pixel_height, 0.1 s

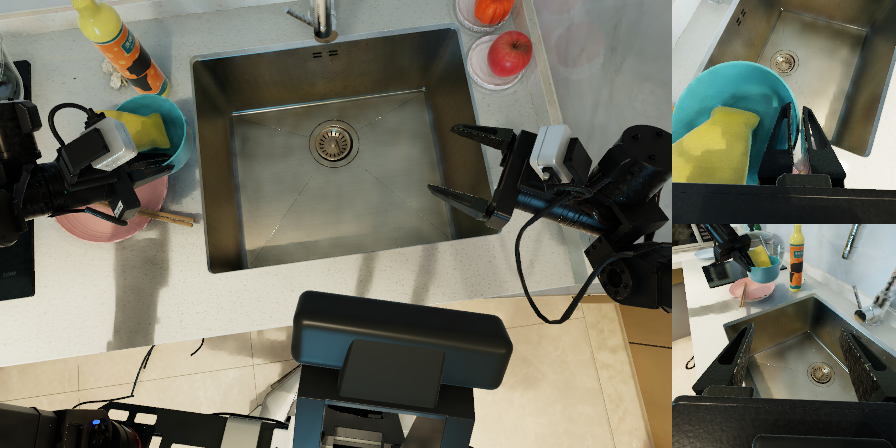R 134 487 165, -92 13 38, 38 6 92, 74. L -232 561 185, 68 61 41, 46 8 -88, 6. Camera 716, 0 98 18, 100 0 0

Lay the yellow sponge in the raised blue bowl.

R450162229500500500501 L128164142500477500494
